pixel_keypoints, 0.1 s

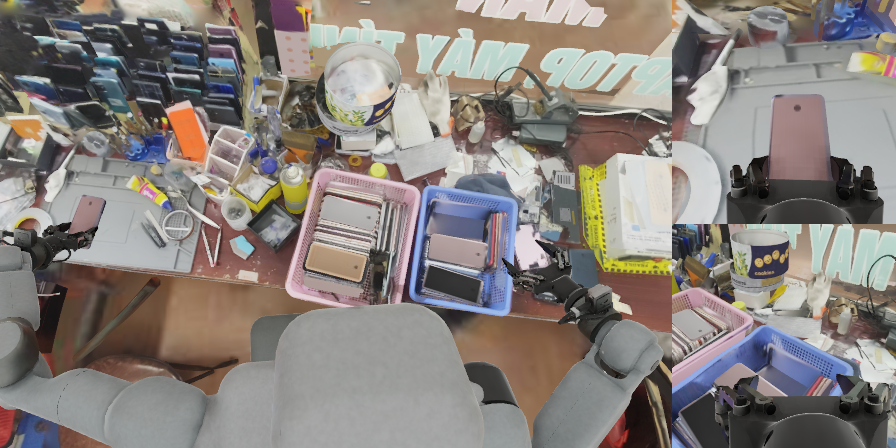R 416 60 1127, -37 -52 77, 88 -45 11, 89. L -688 6 1367, 12 -35 93, 98 19 -6, 68. Camera 1322, 0 -29 -96

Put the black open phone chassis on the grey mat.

L221529500267510500232499500
